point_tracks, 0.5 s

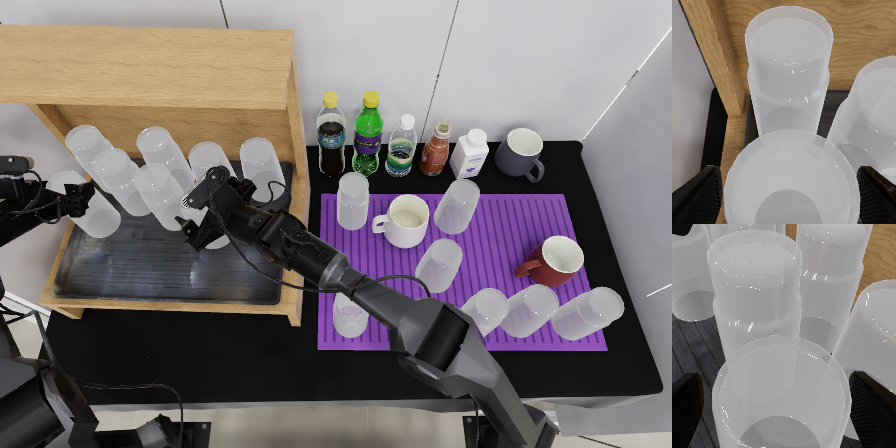R -237 -35 741, -74 -25 63, 57 -73 38, 76. L -464 -61 735, 4 -39 92, 100 3 -3, 70. Camera 865, -1 -46 -89
0: (240.7, 221.2, 0.666)
1: (179.7, 224.0, 0.723)
2: (218.1, 184.7, 0.759)
10: (15.5, 214.2, 0.624)
11: (92.2, 189.4, 0.733)
12: (40.8, 188.1, 0.736)

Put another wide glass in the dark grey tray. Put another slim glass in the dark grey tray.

0: (262.3, 227.7, 0.641)
1: (197.8, 230.9, 0.699)
2: (236.8, 190.0, 0.735)
10: (-3.7, 224.6, 0.576)
11: (80.7, 196.9, 0.686)
12: (25.9, 196.3, 0.688)
